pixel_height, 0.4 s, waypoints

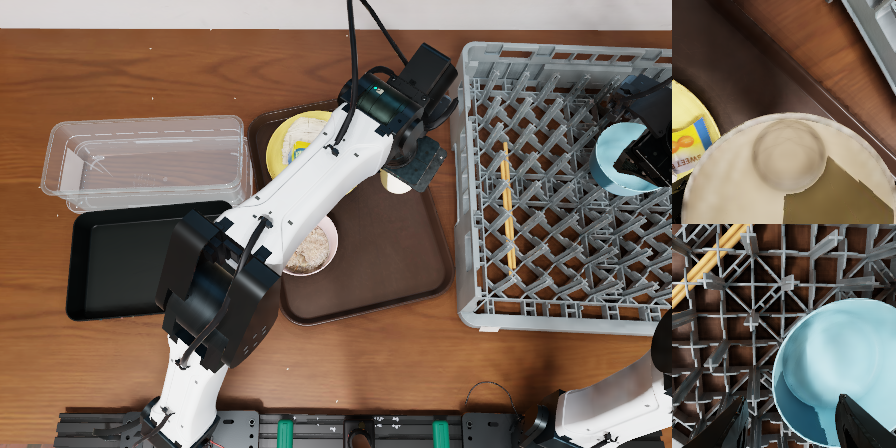R 414 588 309, -7 96 26, 72 -13 68, 41. L 102 651 339, 23 93 28, 82 -3 -57, 73. Camera 789, 0 94 34, 100 0 0

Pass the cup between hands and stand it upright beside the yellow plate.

R641160201502501496499 L402168113498500505460
